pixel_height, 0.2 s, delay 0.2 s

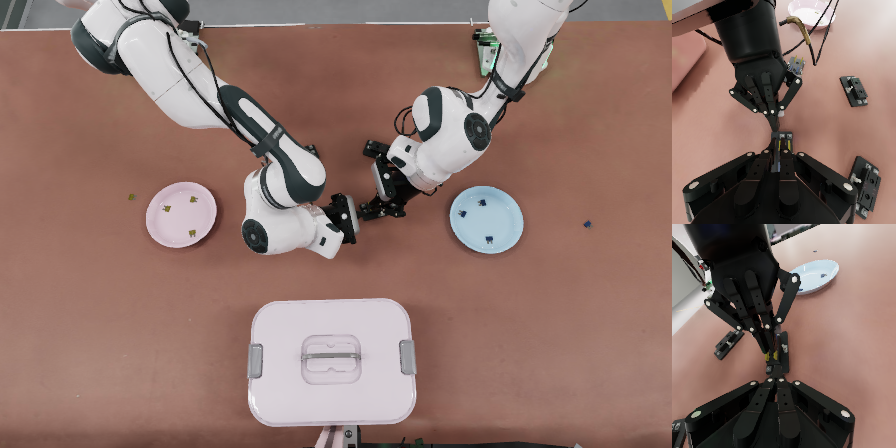R 35 998 392, 60 69 40, 23 34 -91, 0. L 76 971 409, -48 87 -4, -24 -9 97, 10. Camera 1034, -2 94 35, 100 2 0

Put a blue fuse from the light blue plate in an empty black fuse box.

R358211053502500499499 L381199075501499498499
